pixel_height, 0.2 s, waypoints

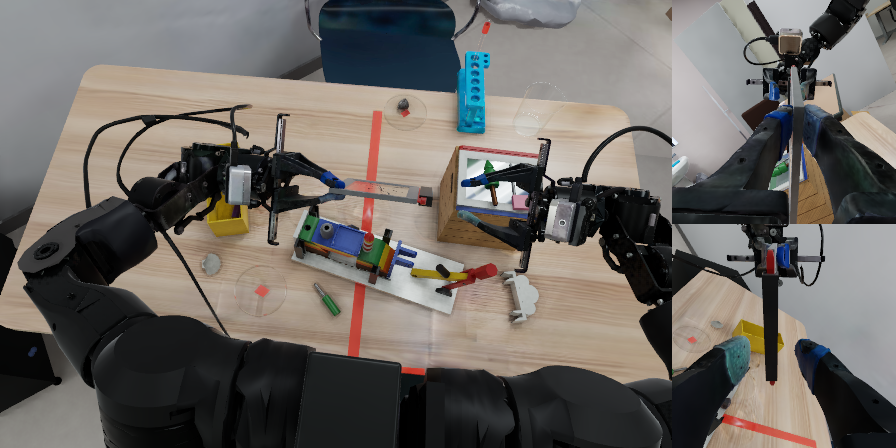R 159 538 257, -99 3 13, 9 -57 81, 31. L 2 521 263, 93 -23 -28, -10 57 -82, 6. Camera 863, 0 92 39, 100 0 0

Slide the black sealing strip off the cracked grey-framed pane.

R452199324500501500499 L339190342500500500494
